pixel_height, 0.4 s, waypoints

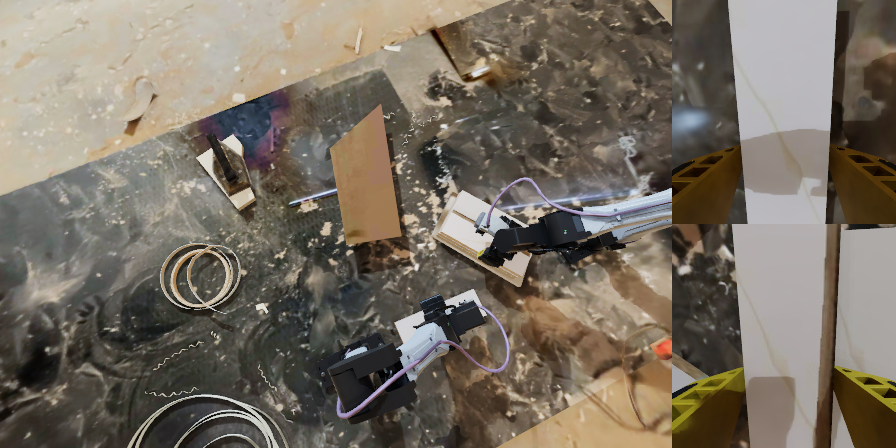R 435 952 214, -28 95 15, 52 1 86, 79. L 294 1000 1, 29 95 12, 38 0 -93, 79. Camera 1023, 0 96 27, 100 0 0

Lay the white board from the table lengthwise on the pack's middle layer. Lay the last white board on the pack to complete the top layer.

R488242071500500500465 L440319023500500500464
